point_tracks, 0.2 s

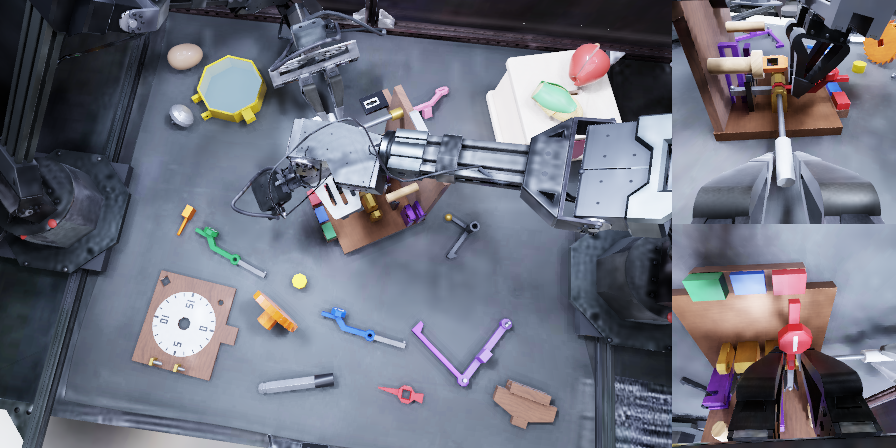R 16 -72 709, 21 9 97, -40 -90 17, 7. L -5 -178 734, 32 93 15, -94 34 -5, 12. Camera 718, -1 -23 -97
0: (329.2, 163.2, 0.593)
1: (348.9, 187.4, 0.707)
2: (342.4, 173.0, 0.712)
10: (309.5, 49.8, 0.716)
11: (324.0, 122.9, 0.733)
12: (341.9, 116.7, 0.735)

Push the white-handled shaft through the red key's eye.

0: (322.2, 167.7, 0.599)
1: (347.7, 186.5, 0.712)
2: (342.8, 175.9, 0.715)
10: (309.5, 49.8, 0.716)
11: (325.0, 122.5, 0.733)
12: (340.9, 117.0, 0.735)
